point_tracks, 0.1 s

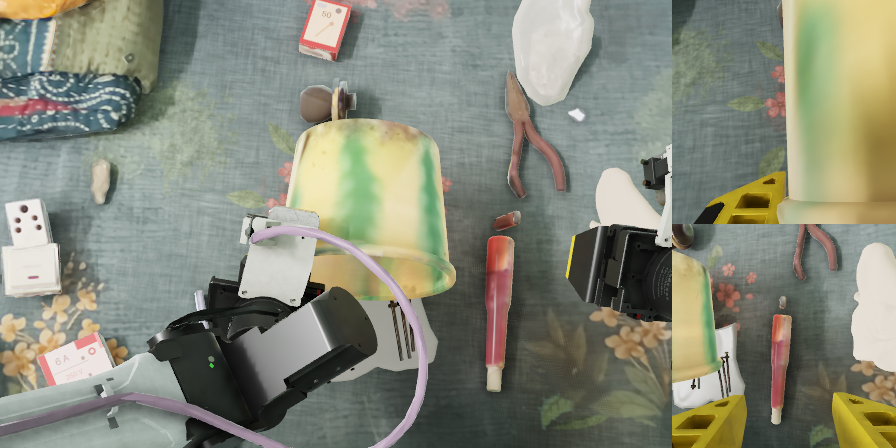R 231 29 713, -25 -15 96, 96 10 27, 45. L -55 40 797, 5 -50 87, 99 17 4, 6. Camera 850, 7 -35 -93
0: (710.5, 291.3, 0.598)
1: (579.0, 255.4, 0.704)
2: (647.3, 262.4, 0.722)
10: (260.7, 347.1, 0.693)
11: (291.1, 269.1, 0.797)
12: (263.5, 264.4, 0.796)

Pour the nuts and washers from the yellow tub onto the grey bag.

0: (710.5, 291.4, 0.598)
1: (578.8, 255.4, 0.704)
2: (647.4, 262.5, 0.722)
10: (260.5, 355.7, 0.697)
11: (286.4, 265.5, 0.795)
12: (264.9, 262.6, 0.794)
